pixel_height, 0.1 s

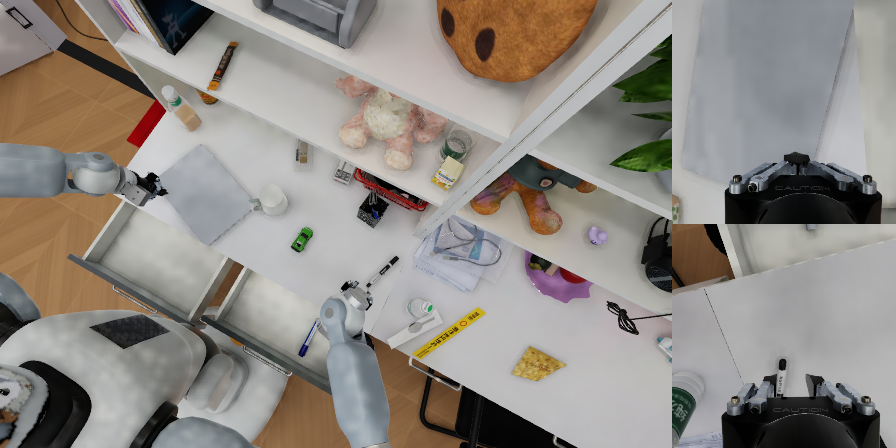R 83 1088 69, 23 94 26, -74 -1 67, 34. L -535 1092 369, 10 98 18, -55 21 -81, 0. Camera 1167, 0 97 24, 100 0 0

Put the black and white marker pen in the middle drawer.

R369284080500504500501 L166193075
